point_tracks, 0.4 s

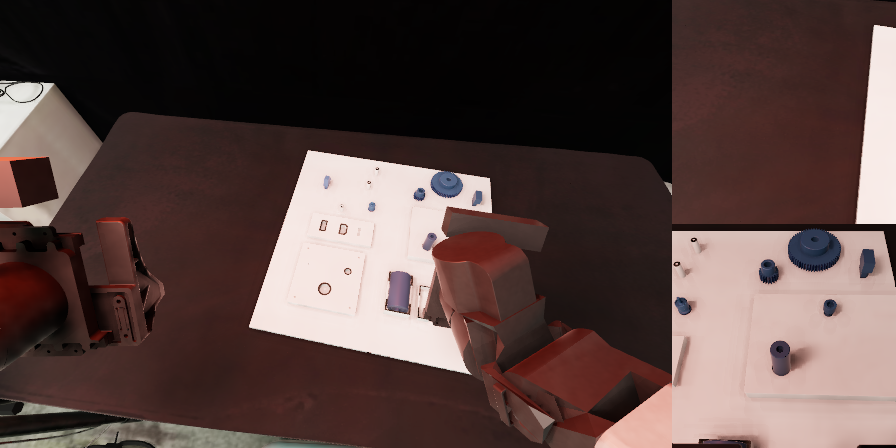R 149 94 468, 10 -29 95, 99 16 -6, 10. L -216 70 325, -2 -28 96, 100 -1 2, 73. Camera 528, 1 -53 -85
0: (462.6, 344.0, 0.354)
1: (429.8, 288.3, 0.469)
2: (451.2, 291.9, 0.467)
10: (1.6, 385.5, 0.210)
11: (165.3, 293.9, 0.326)
12: (70.2, 295.0, 0.324)

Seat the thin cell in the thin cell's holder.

0: (448.9, 341.6, 0.366)
1: (425.1, 289.0, 0.481)
2: (438.8, 291.5, 0.479)
10: (1.7, 385.4, 0.210)
11: (165.4, 294.0, 0.326)
12: (70.3, 295.2, 0.324)
